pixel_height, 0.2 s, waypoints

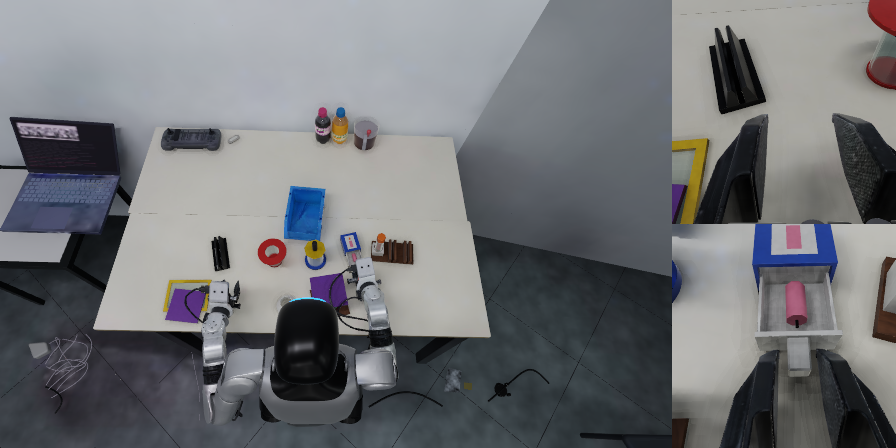R 99 1109 436, -20 58 79, 97 1 25, 22. L -289 1058 368, 3 40 91, 100 3 -5, 37. Camera 1129, 2 88 48, 100 -2 0

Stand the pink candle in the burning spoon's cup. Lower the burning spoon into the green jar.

R358269022500497500501 L227282104499503500499
